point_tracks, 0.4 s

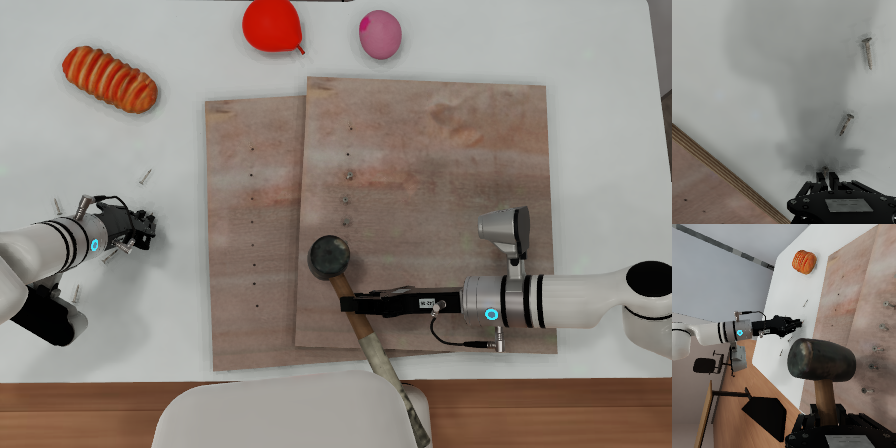R 23 95 768, -91 7 41, 41 -5 91, 24. L -270 -6 881, 19 -16 97, -86 -49 9, 10. Camera 881, 3 -22 -98
0: (451.3, 299.9, 0.718)
1: (347.7, 305.1, 0.748)
2: (361.6, 299.1, 0.788)
10: (96.0, 234.0, 0.765)
11: (134.9, 214.2, 0.882)
12: (152.7, 224.7, 0.880)

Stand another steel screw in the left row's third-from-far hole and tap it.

0: (404.5, 292.0, 0.728)
1: (309.2, 284.0, 0.771)
2: (316.7, 282.6, 0.789)
10: (98.0, 236.1, 0.771)
11: (139.3, 217.7, 0.888)
12: (151.1, 224.8, 0.886)
